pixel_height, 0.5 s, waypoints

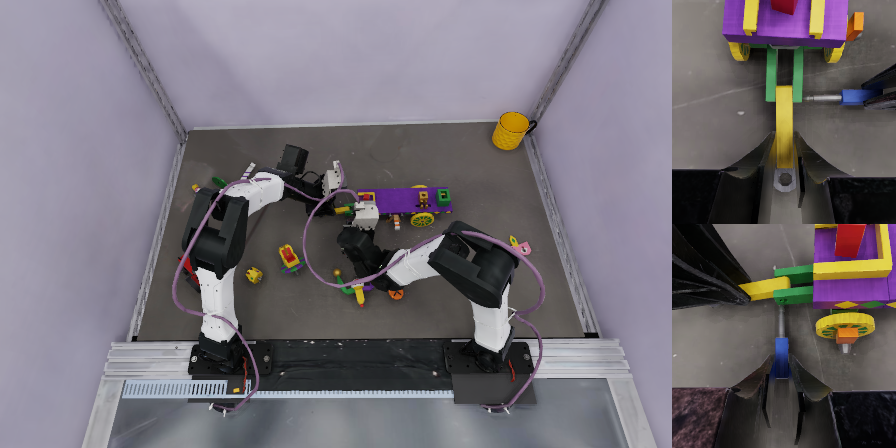R 2 916 489, -17 39 90, 98 19 10, 11. L -47 914 563, 77 63 8, 10 1 -100, 14. Camera 954, -4 87 49, 100 4 0

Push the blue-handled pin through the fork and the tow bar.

R352233046501506500489 L333210040499500500486
